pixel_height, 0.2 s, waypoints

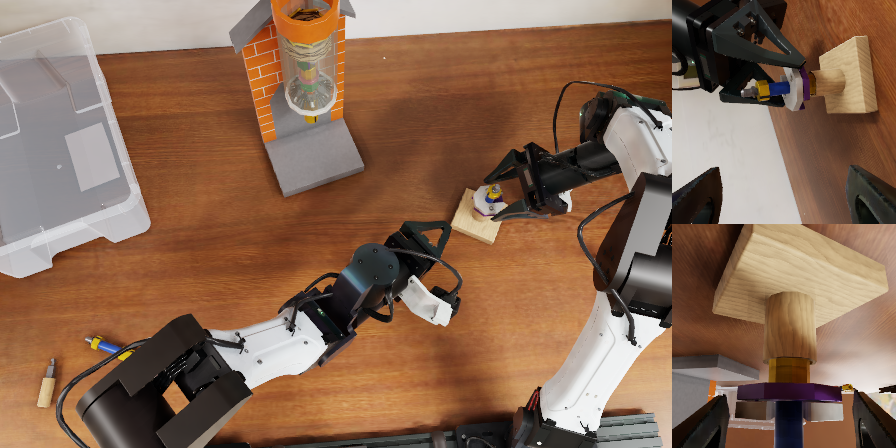R 257 811 365, -70 71 -4, 8 2 -100, 60. L 145 761 276, 71 33 62, -25 94 -22, 60. Camera 893, 0 93 37, 100 0 0

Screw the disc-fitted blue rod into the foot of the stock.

R495198083500499500501 L434239132
